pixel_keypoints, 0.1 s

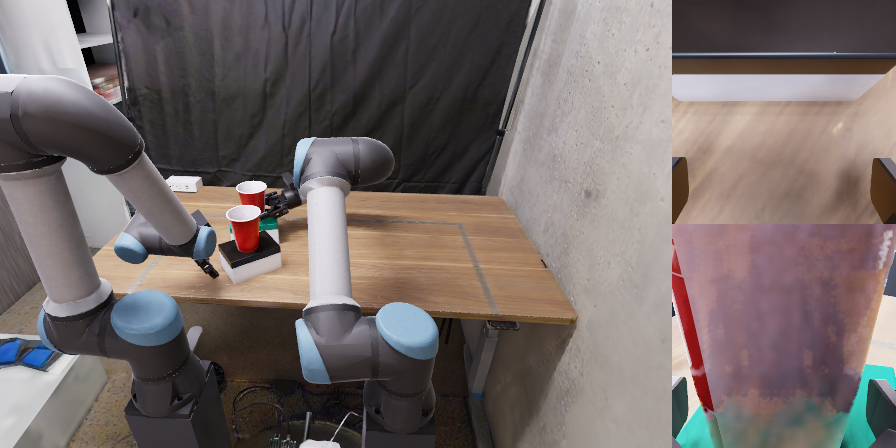R -275 -42 1353, -90 38 -23, -40 -46 79, 85. L -372 129 1166, 34 68 65, 54 42 -73, 85. Camera 757, 0 -86 -51

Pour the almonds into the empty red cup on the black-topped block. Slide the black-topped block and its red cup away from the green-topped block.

R449464496420493496413473496 L352525500381578500370552500
